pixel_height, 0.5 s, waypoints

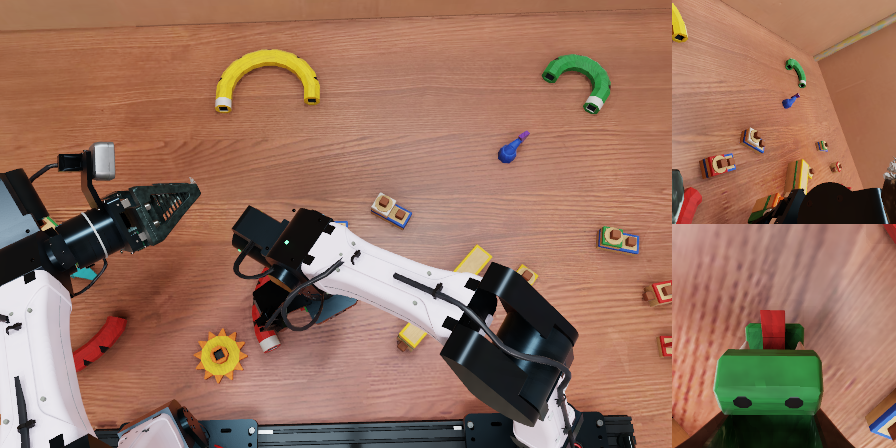R -25 835 193, 9 100 5, -47 0 89, 29. L -204 649 274, 76 28 58, 52 -80 -29, 91. Camera 908, -1 94 34, 100 1 0

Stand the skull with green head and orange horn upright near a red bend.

R332295040503496496471 L180198256499500497500
